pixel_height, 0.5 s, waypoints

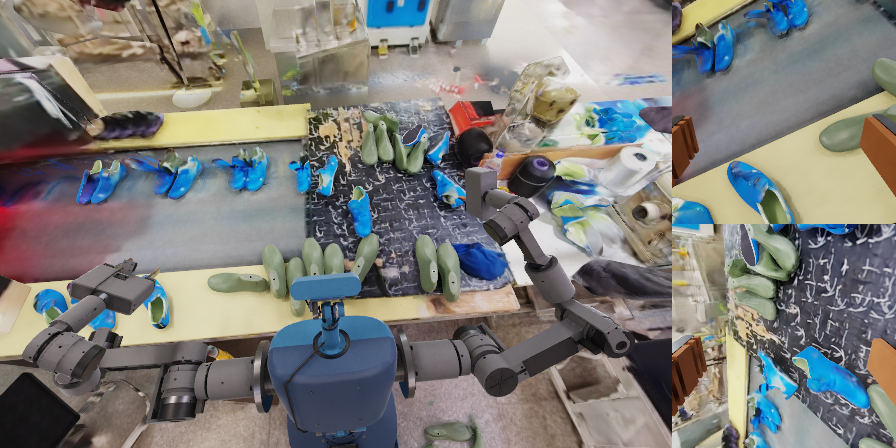R 384 743 595, -11 65 75, 16 76 -63, 68. L -547 727 319, -3 63 78, 92 33 -23, 68. Camera 1138, -2 85 53, 100 3 0

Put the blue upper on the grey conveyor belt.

R435180322488534542500 L142268411
